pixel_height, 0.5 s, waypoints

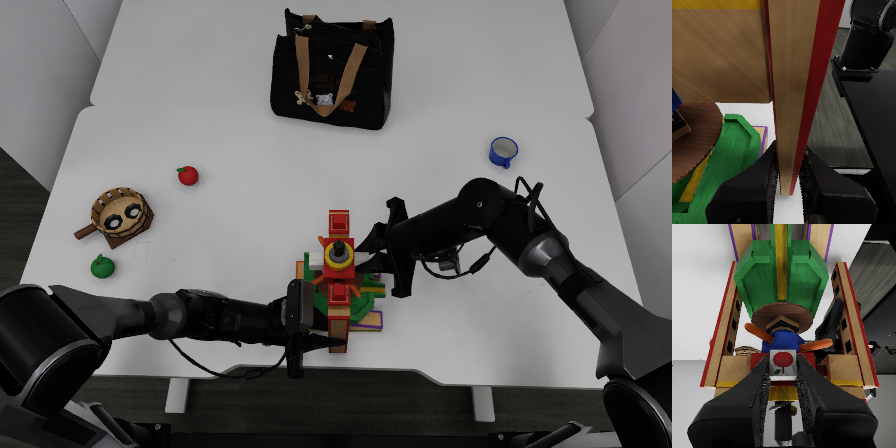R 45 650 262, -64 76 1, -1 0 -100, 22. L 4 746 170, 87 50 -2, 0 -5 -100, 15. Camera 848, 0 90 45, 100 0 0

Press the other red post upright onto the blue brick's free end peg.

R365260198500500500478 L338332104500500500485
